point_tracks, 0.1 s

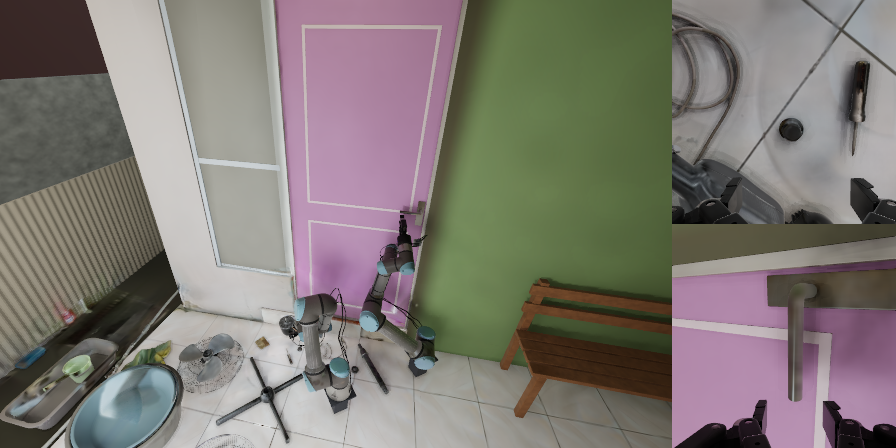R 370 -25 1684, 1 -84 54, 9 54 84, 50. L -268 826 2174, -12 73 67, -91 19 -36, 88. Camera 1932, 2 -87 -50
0: (403.9, 237.9, 1.619)
1: (402.2, 216.0, 1.655)
2: (401.0, 222.9, 1.713)
10: (299.9, 329.1, 2.093)
11: (292.1, 339.6, 2.154)
12: (306.3, 334.9, 2.193)

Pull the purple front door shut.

done
